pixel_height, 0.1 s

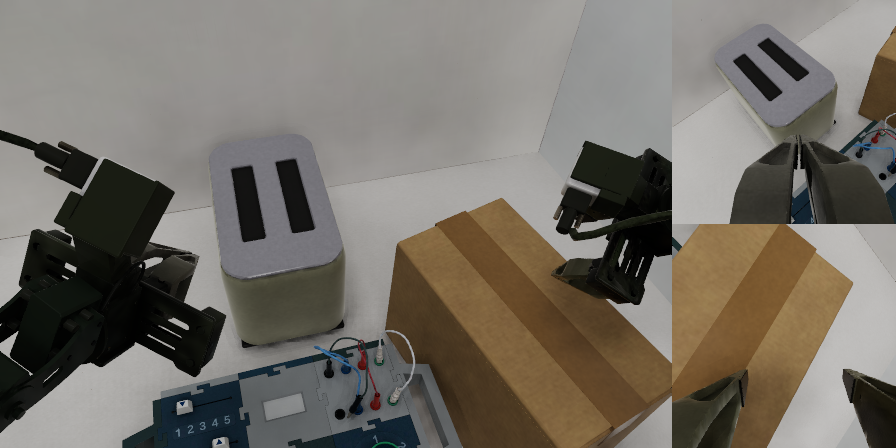R 261 460 371, -23 85 47, 49 -32 81, 68. L -131 381 285, 26 58 78, 90 15 -41, 0. Camera 747, 0 75 66, 100 0 0

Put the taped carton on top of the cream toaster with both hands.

R588237296493481495500 L238260360496511509500
